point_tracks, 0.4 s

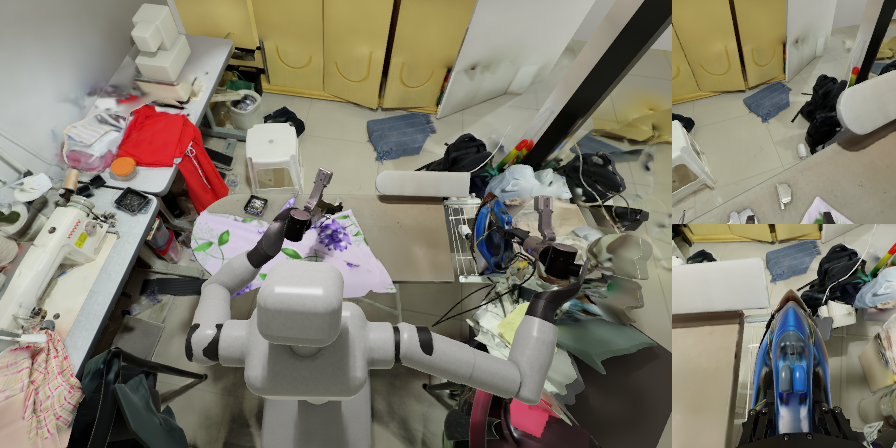R 552 15 1159, -10 -32 94, 99 6 13, 36. L -22 -79 1244, 36 -34 87, 89 41 -21, 69. Camera 1327, 2 -48 -88
0: (528.5, 242.4, 1.046)
1: (497.9, 228.1, 1.155)
2: (513.8, 229.1, 1.162)
10: (315.6, 212.0, 1.140)
11: (341.1, 206.3, 1.235)
12: (318.6, 196.1, 1.254)

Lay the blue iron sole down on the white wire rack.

0: (525.2, 235.3, 1.066)
1: (498.0, 226.7, 1.181)
2: (506.9, 227.2, 1.185)
10: (315.6, 212.0, 1.140)
11: (341.4, 206.5, 1.235)
12: (318.5, 196.1, 1.254)
